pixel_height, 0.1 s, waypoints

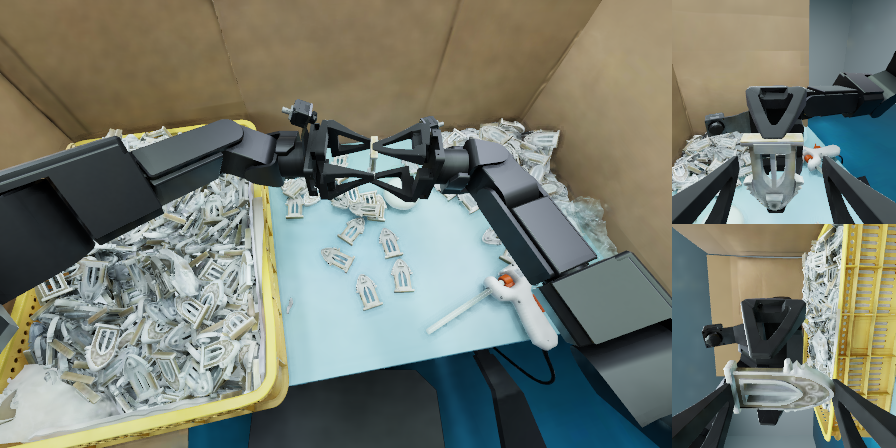R 65 369 328, -100 1 6, 1 100 1, 72. L 46 356 324, 100 -6 -7, -7 1 -100, 66. Base. Camera 635, 0 86 50, 100 1 0

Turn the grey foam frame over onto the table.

R378164267500499500489 L370160280500500499501 B500500500
